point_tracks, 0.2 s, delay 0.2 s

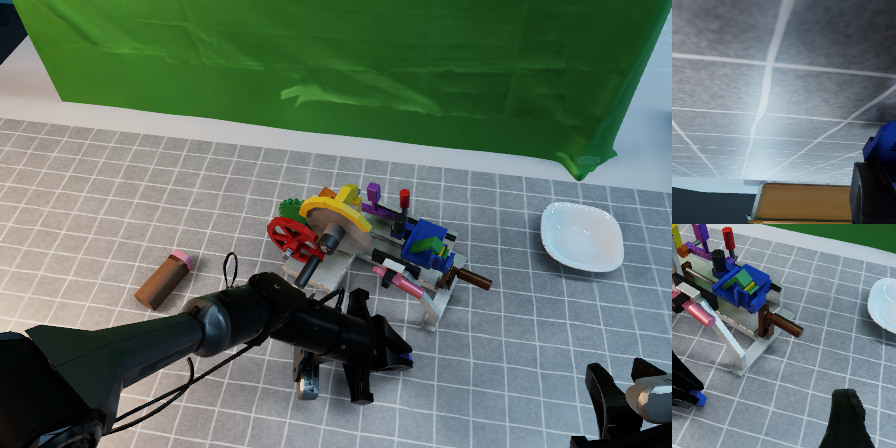R 249 134 419, -2 -41 91, 99 -11 -3, 31. L 85 177 644, 77 37 52, 0 -82 58, 12. Camera 661, 0 -58 -82
0: (726.9, 509.2, 0.309)
1: (592.9, 381.0, 0.420)
2: (651.9, 375.1, 0.418)
10: (329.6, 334.0, 0.582)
11: (398.3, 344.9, 0.654)
12: (400.1, 368.6, 0.635)

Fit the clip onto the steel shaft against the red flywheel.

0: (723.1, 510.4, 0.312)
1: (590.1, 384.8, 0.423)
2: (646.9, 378.9, 0.422)
10: (268.8, 338.1, 0.528)
11: (339.4, 339.9, 0.617)
12: (335.9, 355.6, 0.614)
